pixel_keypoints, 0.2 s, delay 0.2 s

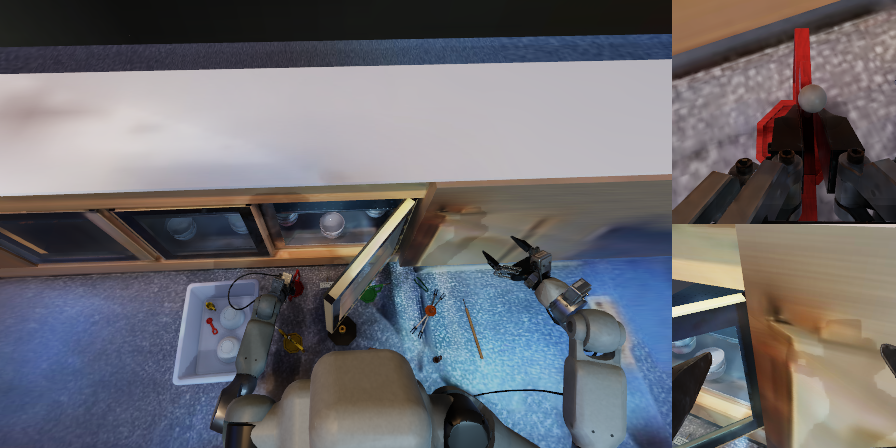R 461 56 912, -42 -63 65, 90 -40 20, 101. L -199 264 1466, 19 -15 97, 95 26 -15, 9. Camera 1508, 1 -50 -87

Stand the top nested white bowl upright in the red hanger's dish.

L448599501461588500452583502
